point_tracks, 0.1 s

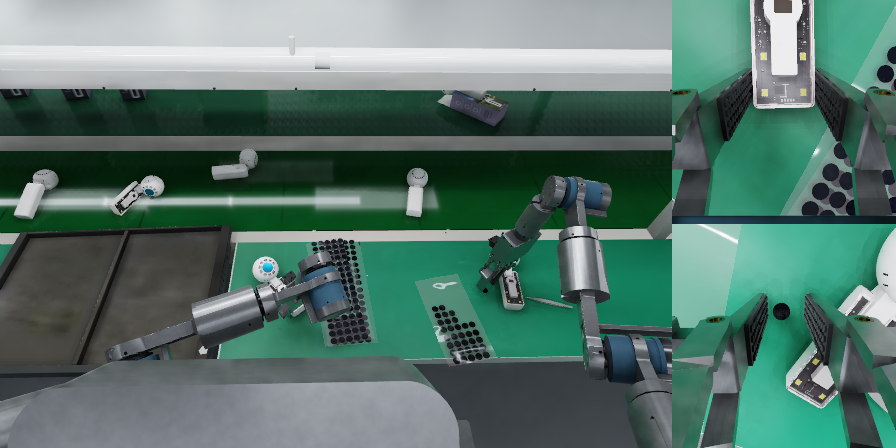R 388 150 1095, -7 60 80, 87 -35 34, 30. L -99 199 1049, -18 37 91, 76 -53 37, 45. Camera 940, 2 -66 -75
0: (505.3, 257.4, 0.999)
1: (479.8, 286.3, 1.086)
2: (494.5, 278.5, 1.103)
10: (300.7, 294.3, 0.940)
11: (306.1, 297.3, 1.061)
12: (284.9, 313.3, 1.037)

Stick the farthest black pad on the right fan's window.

0: (502.8, 259.5, 1.005)
1: (477.5, 288.2, 1.092)
2: (492.5, 280.3, 1.110)
10: (300.7, 294.3, 0.940)
11: (304.2, 298.7, 1.059)
12: (286.9, 311.8, 1.039)
